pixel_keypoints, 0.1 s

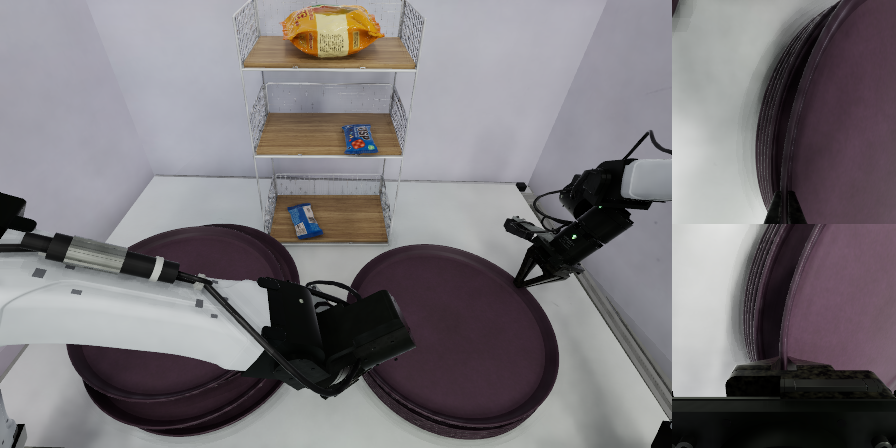R 351 110 646, -54 68 50, -79 -20 -58, 6. L 31 198 525, 27 30 91, 80 -60 -4, 4. Camera 589, 1 -75 -66

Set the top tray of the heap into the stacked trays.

R741523501687584501683584506 L505698515528680516518692516
